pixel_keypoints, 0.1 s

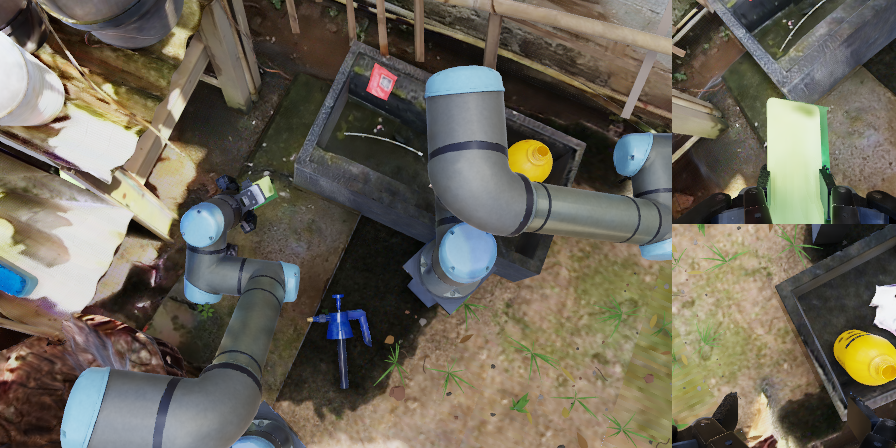R 657 -59 1308, 0 23 97, -62 -76 18, 88. L -210 -61 1398, 13 -21 97, 47 87 13, 40. Camera 1727, 0 -23 -97

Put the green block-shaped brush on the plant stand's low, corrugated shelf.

R827435500815488500781432500 L366501475386492476382480480
